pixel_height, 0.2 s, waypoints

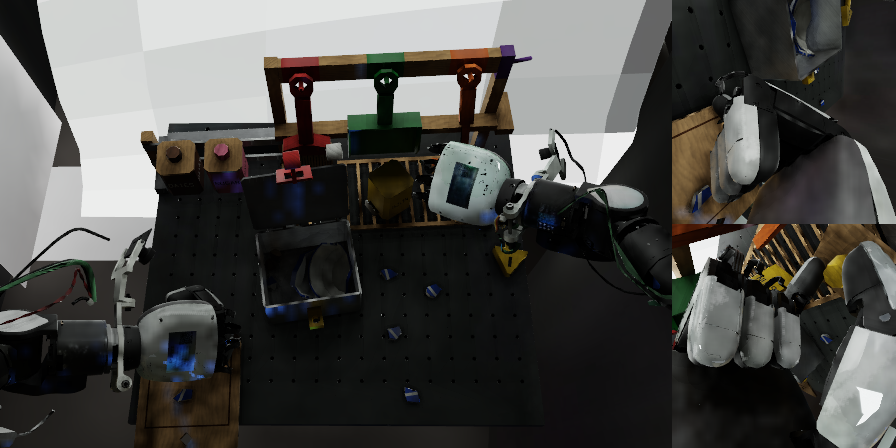R 163 802 418, -12 99 -10, 92 8 -38, 16, tips 52 100 72, 53 58 77, 28 80 14, 41 79 -2, 54 79 -14. L -203 830 244, 0 100 3, 100 0 1, 66, tips 37 -121 76, 37 -29 80, 23 -73 15, 37 -72 0, 53 -72 -12. Camera 851, -2 90 43, 100 2 0

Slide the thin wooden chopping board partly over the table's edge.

R466199047500501499517t500500500i500499500 L191327031498499500506t500500500i500500500
